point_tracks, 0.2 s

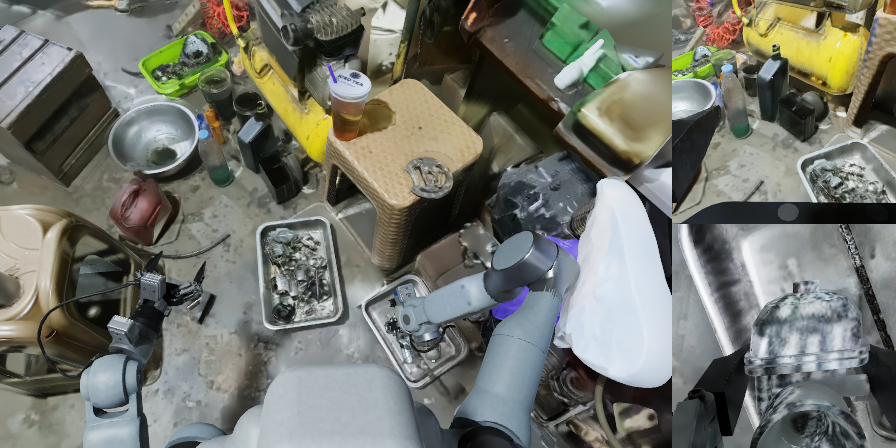R 192 308 1379, -5 30 95, 97 -23 12, 62. L -341 73 1020, 22 -73 65, 97 21 -9, 101. Camera 1474, 1 -43 -90
0: (407.2, 322.1, 1.265)
1: (386.4, 329.3, 1.374)
2: (412.2, 322.3, 1.384)
10: (158.5, 301.3, 0.942)
11: (209.5, 262.4, 1.014)
12: (158.5, 250.5, 1.026)

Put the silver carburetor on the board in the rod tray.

0: (407.2, 323.9, 1.277)
1: (392.9, 330.2, 1.387)
2: (405.0, 325.7, 1.394)
